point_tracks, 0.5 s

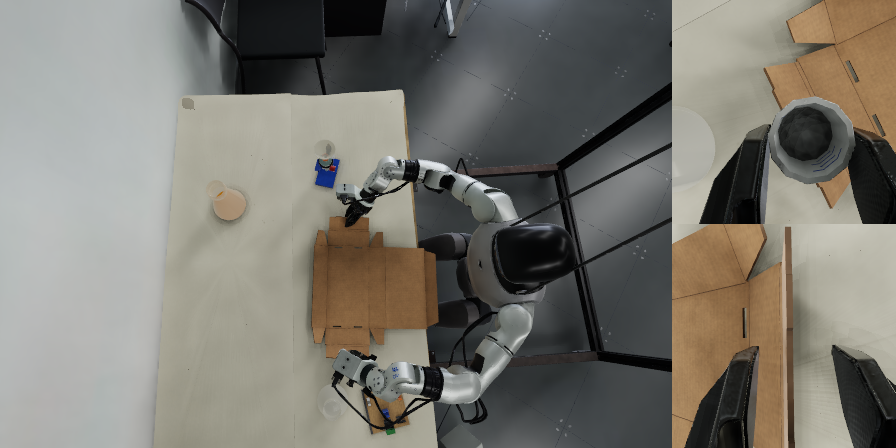R 35 -11 1138, -53 65 54, 3 -62 78, 35. L 30 354 953, -44 -3 90, 47 -86 20, 34. Camera 1143, 0 -25 -97
0: (369.7, 193.3, 1.073)
1: (347.3, 225.9, 1.116)
2: (347.5, 215.0, 1.159)
10: (371.8, 378.8, 0.845)
11: (352.3, 350.3, 0.958)
12: (342.6, 369.8, 0.947)

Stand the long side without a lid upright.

0: (369.2, 193.6, 1.071)
1: (346.9, 222.7, 1.128)
2: (346.9, 218.7, 1.144)
10: (383.1, 395.9, 0.869)
11: (360.3, 370.2, 0.981)
12: (354.3, 384.7, 0.972)
